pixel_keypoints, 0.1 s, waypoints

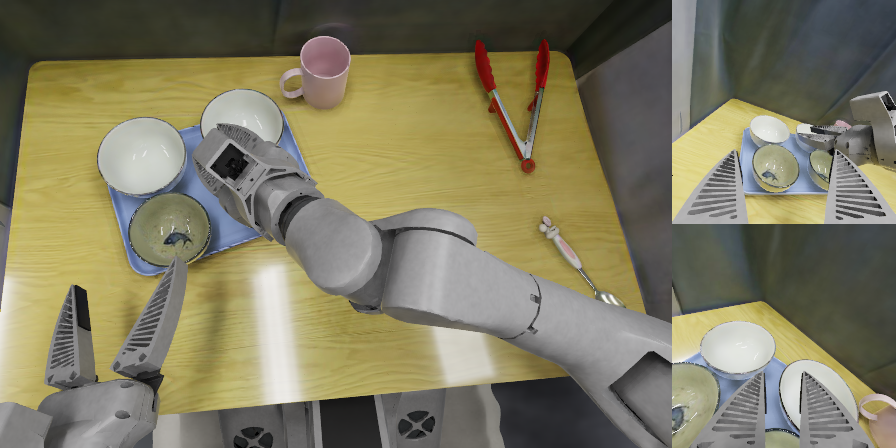R -177 -112 584, -58 -44 68, 62 -79 2, 46. L -230 64 446, -9 -78 62, 95 -26 -19, 119. Camera 640, 7 -29 -96

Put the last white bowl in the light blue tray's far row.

R428447473361437467410348466 L263756500346565501243606499
